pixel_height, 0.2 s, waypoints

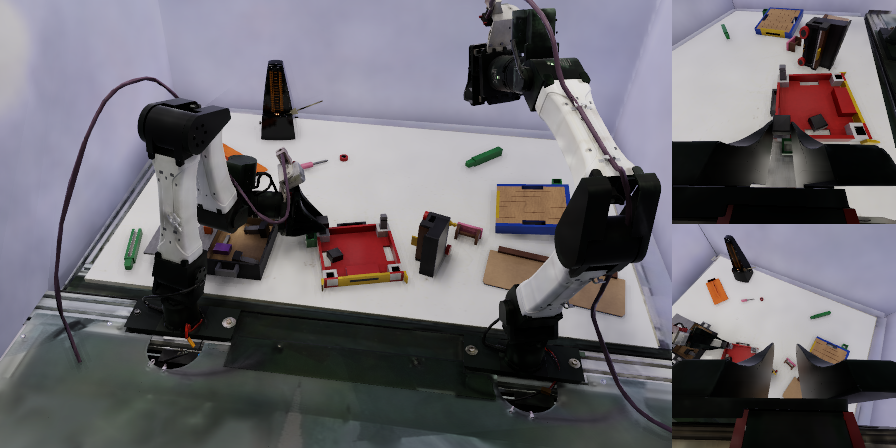R 260 517 1016, -27 37 89, 96 -1 29, 34. L -31 809 998, 98 17 14, 13 3 -99, 26. Camera 863, 0 63 77, 100 0 0

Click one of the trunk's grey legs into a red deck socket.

R477091346500500500501 L319222052499499501513
